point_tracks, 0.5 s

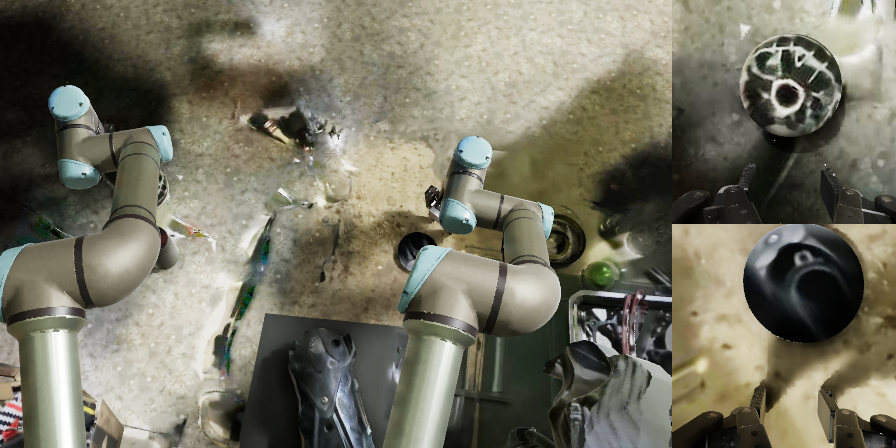R 261 -3 1845, -8 46 89, -78 -58 23, 45. L -542 -137 1808, -4 33 94, -27 90 -33, 56. Camera 1724, 0 -37 -93
0: (455.1, 198.5, 1.739)
1: (455.6, 230.8, 1.838)
2: (433.5, 215.1, 1.853)
10: (92.8, 144.0, 1.695)
11: (100.1, 180.1, 1.796)
12: (112.1, 151.8, 1.820)

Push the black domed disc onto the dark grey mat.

0: (443.3, 201.5, 1.733)
1: (447.2, 231.3, 1.834)
2: (422.8, 219.3, 1.846)
10: (92.8, 144.0, 1.695)
11: (100.1, 180.2, 1.796)
12: (112.1, 151.7, 1.821)
